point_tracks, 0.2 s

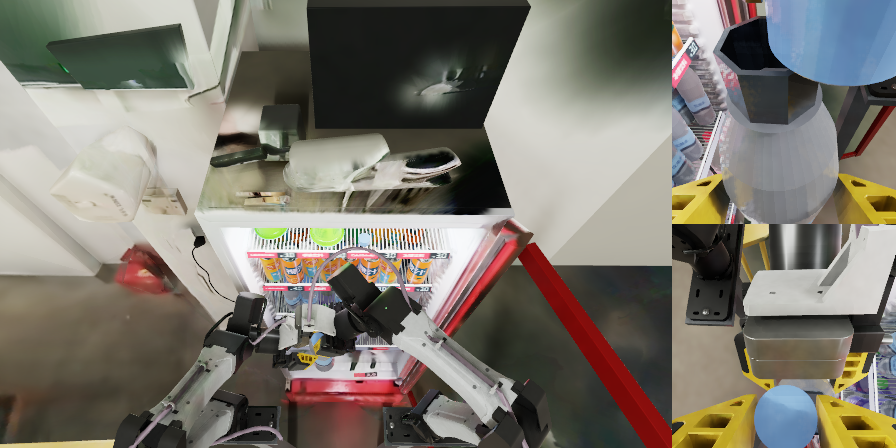R -37 247 783, -62 49 62, -4 -80 60, 29. L -55 288 863, 91 21 35, 4 81 -59, 51. Camera 1448, -1 -57 -82
0: (354.8, 320.3, 0.709)
1: (318.9, 350.0, 0.768)
2: (318.6, 327.7, 0.797)
10: (263.3, 340.4, 0.821)
11: (313.0, 360.6, 0.842)
12: (312.9, 330.6, 0.884)

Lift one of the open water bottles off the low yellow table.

0: (354.9, 317.4, 0.705)
1: (317.8, 338.7, 0.775)
2: (317.8, 329.4, 0.786)
10: (263.5, 341.1, 0.819)
11: (313.3, 353.0, 0.851)
12: (313.4, 339.6, 0.869)
